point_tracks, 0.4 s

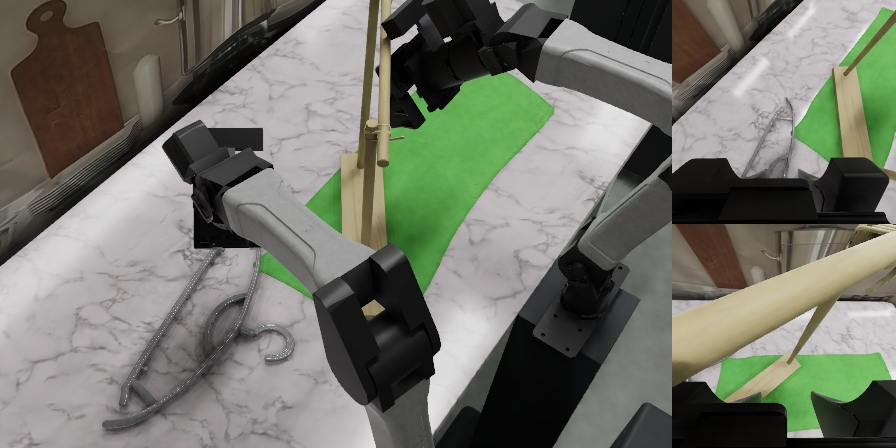R 107 -170 1131, -58 7 82, 60 -65 47, 74. L -143 30 1077, -7 8 99, 100 -1 7, 45. Camera 1021, 0 -61 -80
0: (467.9, 90.9, 1.033)
1: (391.3, 126.6, 1.108)
2: (426.7, 89.6, 1.153)
10: (227.4, 240.8, 0.957)
11: (257.0, 245.1, 1.079)
12: (210.3, 245.8, 1.074)

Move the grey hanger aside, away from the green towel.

10: (234.4, 254.9, 1.026)
11: (272.9, 265.8, 1.141)
12: (229.7, 259.1, 1.147)
